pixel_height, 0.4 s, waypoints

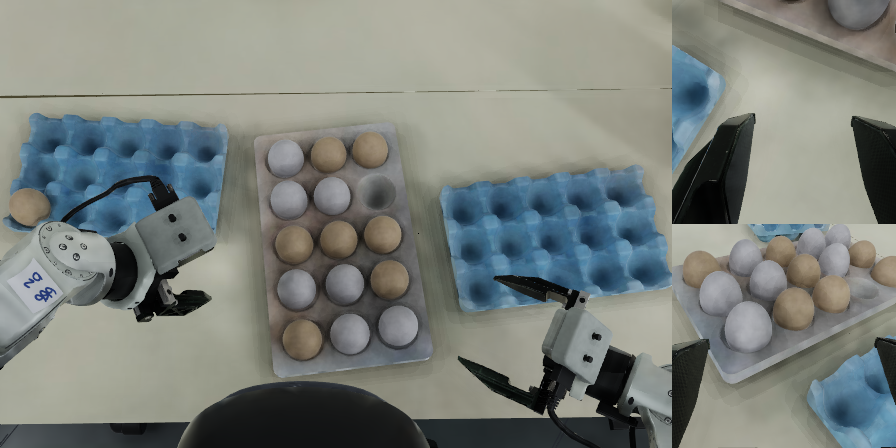R 147 629 132, -84 28 46, 46 -9 88, 82. L -143 633 178, 45 87 21, 45 -2 -89, 46. Camera 725, 0 94 35, 100 0 0

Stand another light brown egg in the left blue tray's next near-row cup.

L295333078499541504499
